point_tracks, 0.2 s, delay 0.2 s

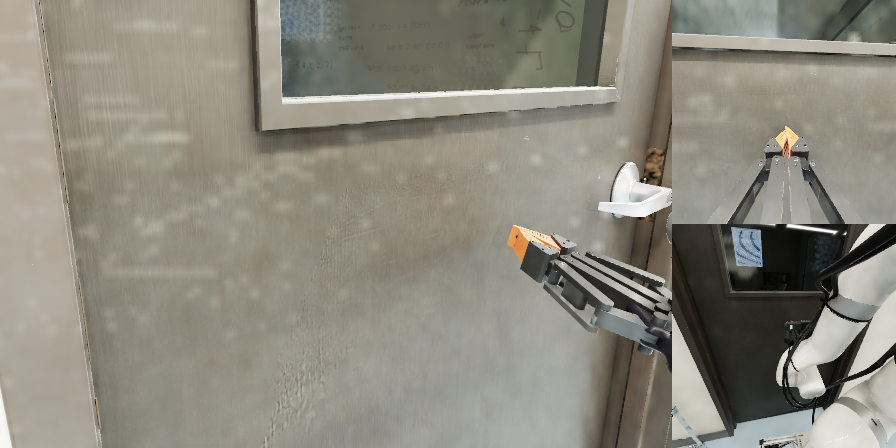R 213 21 612, -56 -43 70, 82 -16 56, 4. Camera 634, 0 -96 -27
0: (621.8, 298.0, 0.527)
1: (516.3, 244.1, 0.605)
2: (529.5, 240.3, 0.618)

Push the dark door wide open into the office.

0: (605.3, 292.7, 0.537)
1: (503.6, 240.6, 0.615)
2: (517.7, 236.6, 0.629)
